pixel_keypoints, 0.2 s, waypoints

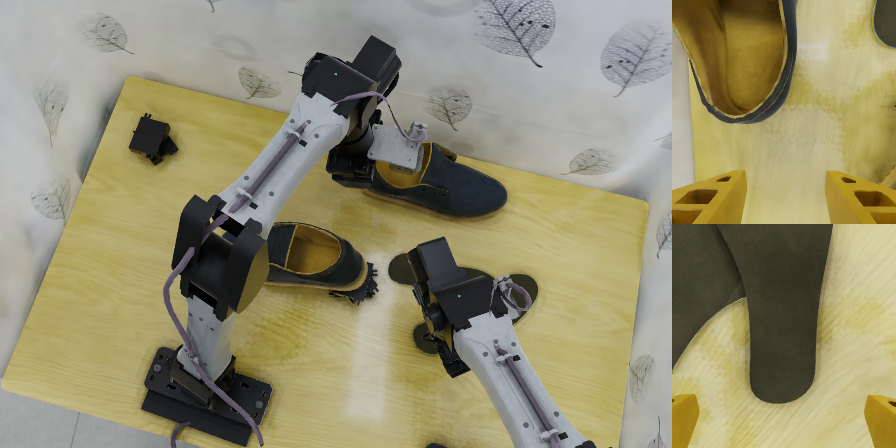R 176 161 965, 14 25 96, 39 88 -28, 84. L 42 -94 966, 19 30 94, -18 95 -26, 39. Camera 1051, 0 -29 -96

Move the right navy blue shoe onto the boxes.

R615643500599610500626699501 L528361499537436499547389497
